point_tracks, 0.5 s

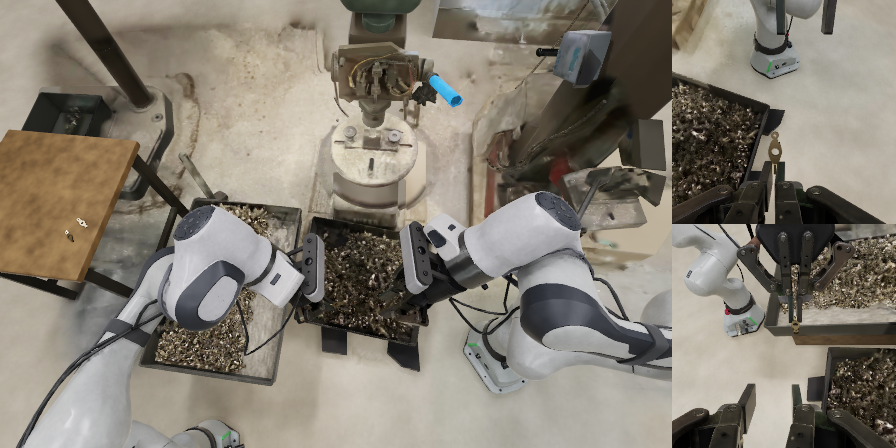R 100 158 721, -58 49 65, 2 -79 61, 33. L -20 171 777, 54 51 67, 1 80 -61, 7. Camera 1319, -4 -41 -91
0: (432.9, 280.7, 0.643)
1: (388.1, 317.6, 0.705)
2: (386.2, 292.4, 0.737)
10: (291.1, 282.2, 0.696)
11: (326.3, 310.8, 0.768)
12: (326.4, 299.0, 0.785)

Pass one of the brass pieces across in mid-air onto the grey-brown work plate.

0: (418.6, 288.5, 0.653)
1: (375.5, 325.2, 0.713)
2: (373.8, 299.8, 0.747)
10: (309.0, 297.8, 0.687)
11: (345.9, 324.1, 0.757)
12: (345.8, 315.0, 0.769)
